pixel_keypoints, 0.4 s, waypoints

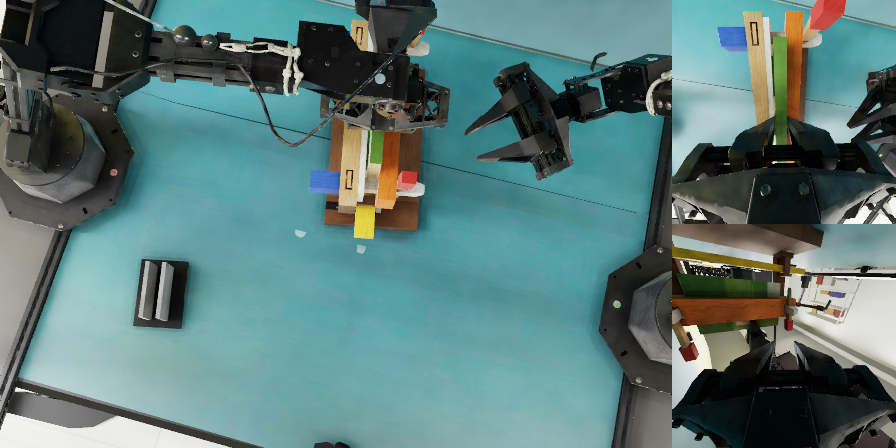R 187 -106 863, -93 37 -8, 38 92 -11, 31. L 56 -144 864, 1 -2 100, 100 9 -1, 15. Camera 979, 0 -23 -97

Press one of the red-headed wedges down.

R713231511626187513626245505 L548313500550337500535336500
